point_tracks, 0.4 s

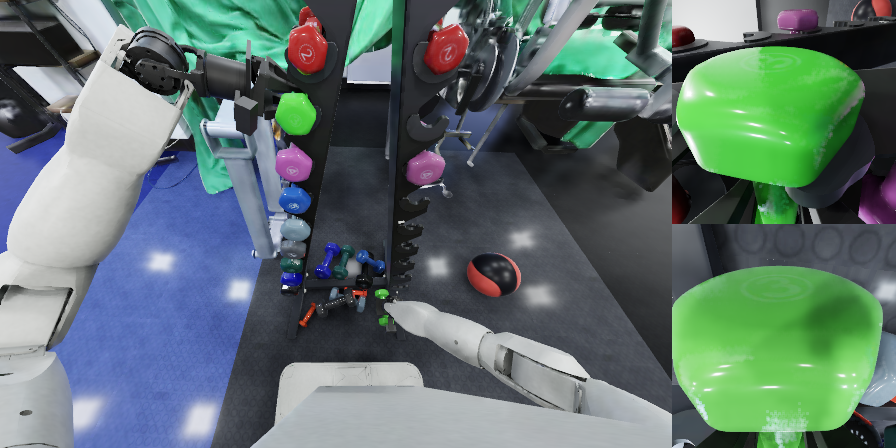R 227 395 1010, 0 37 93, -100 3 -1, 28. L -65 -230 385, 93 2 36, -32 53 79, 28. Base. Camera 1163, 0 -57 -82
0: (389.6, 306.6, 0.898)
1: (388.8, 306.7, 1.010)
2: (378.7, 307.1, 1.009)
10: (226.7, 79.6, 0.342)
11: (298.2, 109.8, 0.404)
12: (303.0, 83.4, 0.366)
base: (0.000, 0.000, 0.000)

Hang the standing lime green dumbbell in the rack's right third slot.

0: (390.6, 307.1, 0.891)
1: (386.9, 307.4, 1.002)
2: (382.6, 307.5, 1.002)
10: (226.7, 79.6, 0.342)
11: (299.5, 102.7, 0.393)
12: (301.5, 91.6, 0.377)
